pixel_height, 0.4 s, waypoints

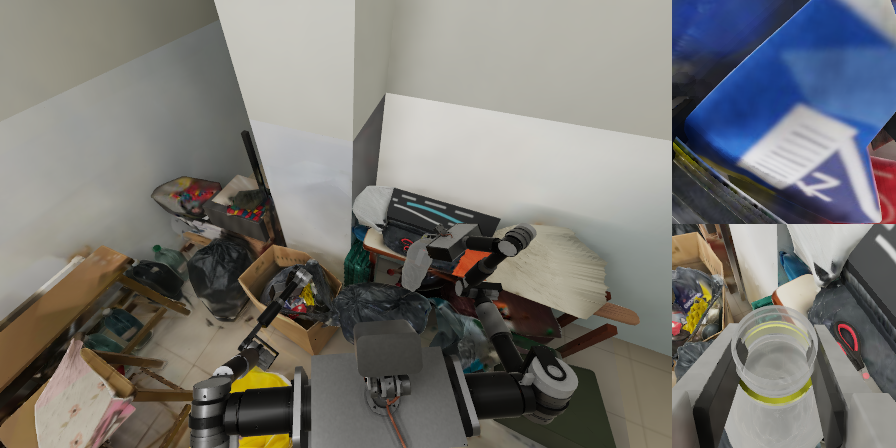R 289 796 580, -45 66 59, 79 0 61, 23. L -325 1366 606, -36 93 -10, 85 37 38, 75. Camera 1476, -2 77 63, 100 3 0

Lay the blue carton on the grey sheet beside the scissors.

R426238680500500500495 L285299122500500500498
